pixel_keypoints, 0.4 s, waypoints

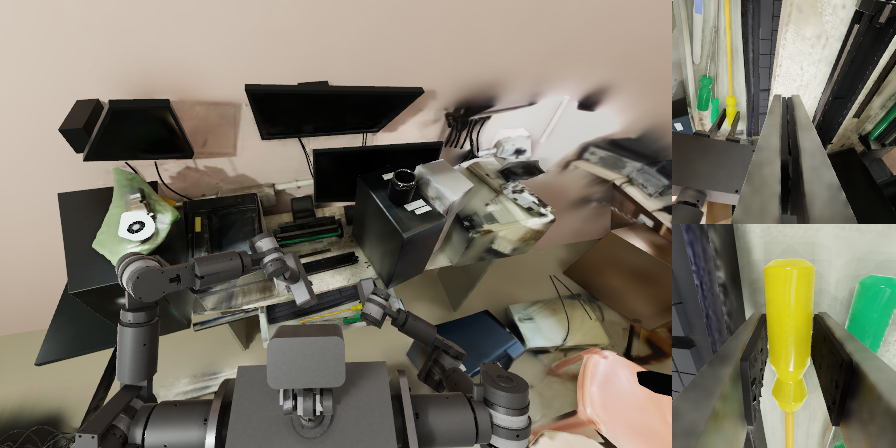R 109 320 1221, -9 36 93, 22 92 -33, 22. L -92 203 1039, 18 31 93, -42 -83 36, 0. Camera 1056, 1 -63 -77

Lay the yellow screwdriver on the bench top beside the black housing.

R534615482528617481529624487 L462584502471587501474595501
